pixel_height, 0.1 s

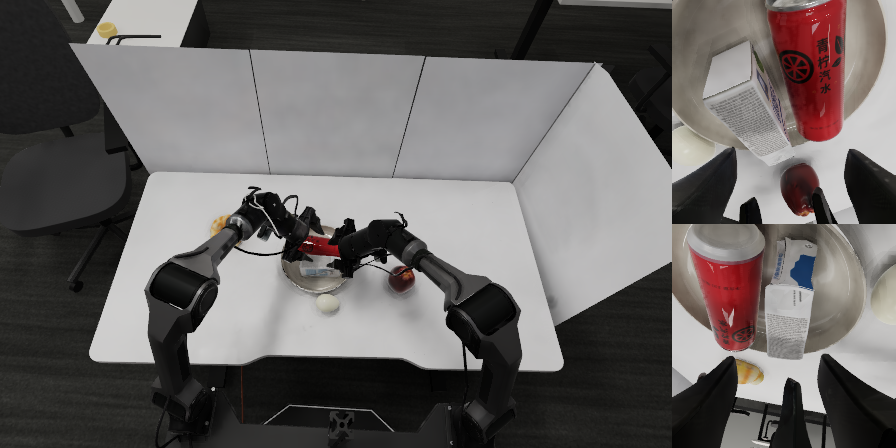R 14 868 436, -50 84 19, -4 20 -98, 52. L -38 871 463, 48 88 4, 38 -25 89, 68. Camera 994, 2 85 52, 100 -2 0

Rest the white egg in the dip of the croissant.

R339248155504503501501 L317251137511505507501
